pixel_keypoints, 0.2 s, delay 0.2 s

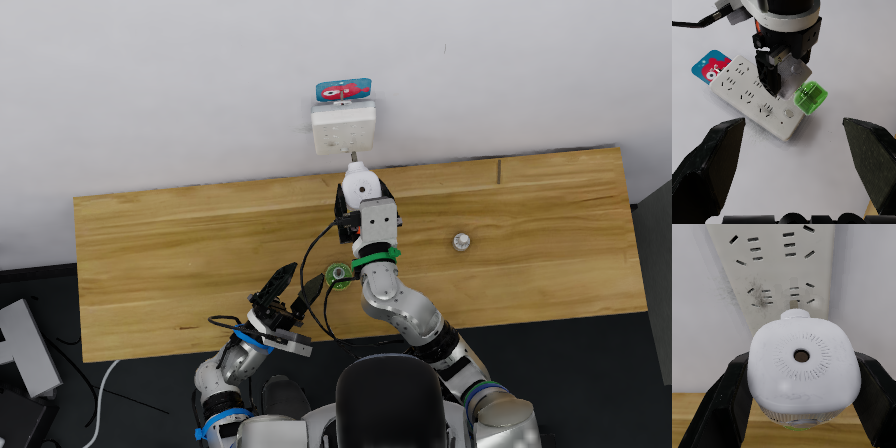R 36 -53 1282, -19 -87 46, 98 -14 14, 55. L -46 76 1299, 62 -77 -17, 56 28 78, 65. Camera 1481, 0 -22 -97

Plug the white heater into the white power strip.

R542545497514441500537437496 L422664500487585501451564499
